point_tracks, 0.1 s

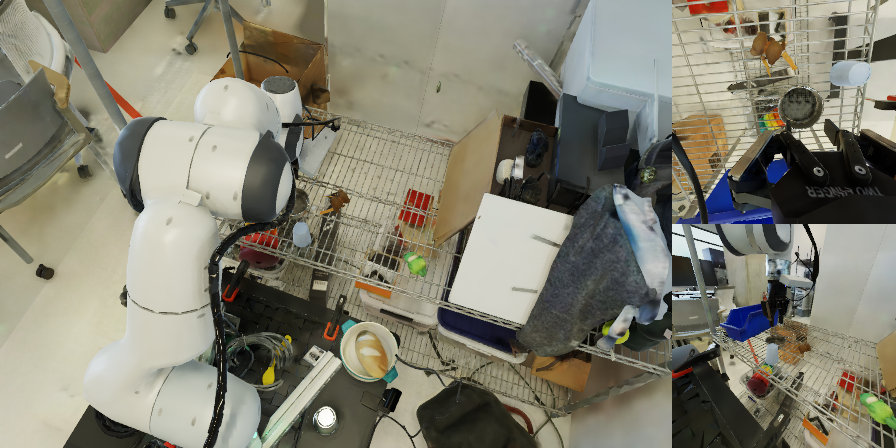R -122 -108 1246, -1 52 86, -39 79 -48, 53. Camera 1096, 0 -51 -86
0: (286.6, 154.6, 1.143)
1: (296.2, 173.4, 1.263)
2: (284.2, 193.9, 1.228)

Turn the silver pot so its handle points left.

0: (286.6, 154.4, 1.141)
1: (296.4, 173.2, 1.261)
2: (284.1, 193.8, 1.226)
